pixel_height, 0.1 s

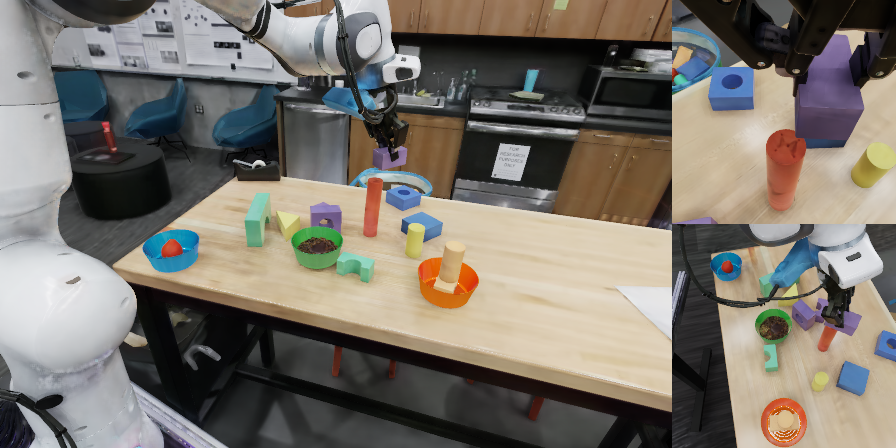R 126 279 805, 25 96 16, 53 0 -85, 33. Camera 505, 1 50 86, 100 -2 0

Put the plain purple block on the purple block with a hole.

R369151232498512501468
